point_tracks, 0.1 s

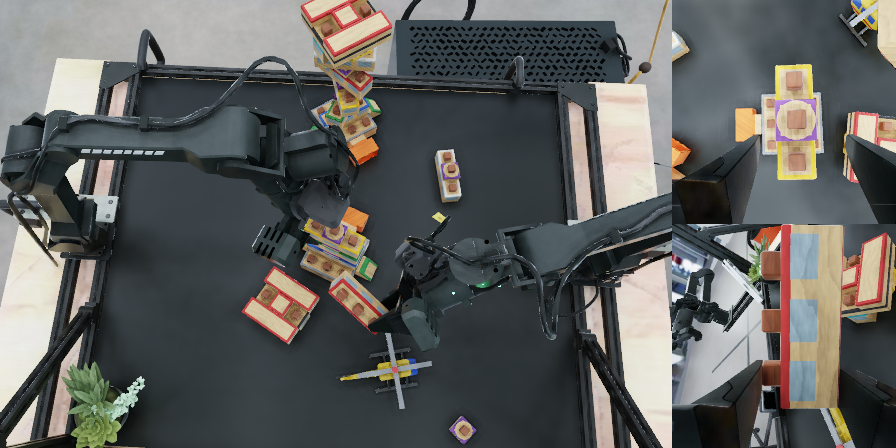R 62 138 772, -84 44 32, 16 -35 92, 43. L -23 -1 795, 39 43 81, -45 86 -24, 57. Camera 959, 0 -28 -96
0: (452.3, 285.1, 0.734)
1: (376.2, 329.3, 0.743)
2: (380.1, 307.2, 0.801)
10: (284.0, 184.1, 0.697)
11: (309.5, 245.0, 0.786)
12: (332.6, 201.6, 0.804)

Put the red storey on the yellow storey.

0: (452.3, 285.1, 0.734)
1: (377.6, 321.4, 0.763)
2: (378.8, 314.4, 0.781)
10: (272.3, 223.3, 0.658)
11: (305.6, 273.2, 0.755)
12: (338.8, 231.2, 0.751)
